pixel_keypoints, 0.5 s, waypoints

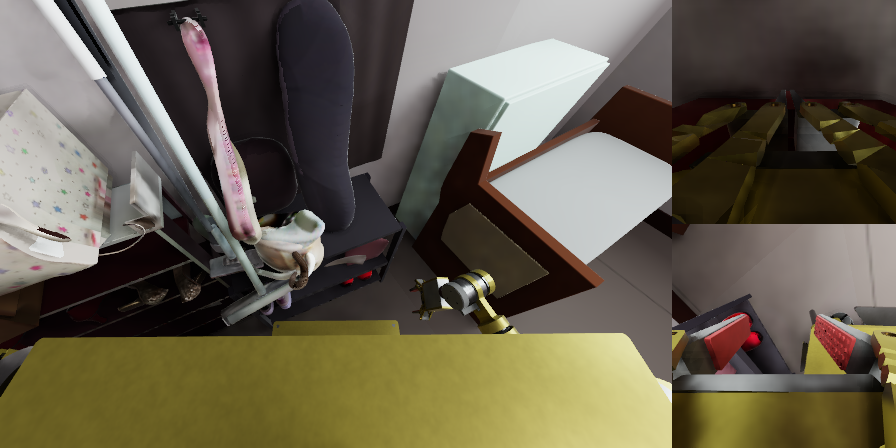R 297 293 866, -16 43 89, -2 90 -44, 70. L -511 660 997, -7 52 85, 94 -24 22, 0. Base. Camera 596, 0 -55 -83

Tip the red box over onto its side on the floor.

R594608500576595503579636497 L373729500386725500381728500 B500500500
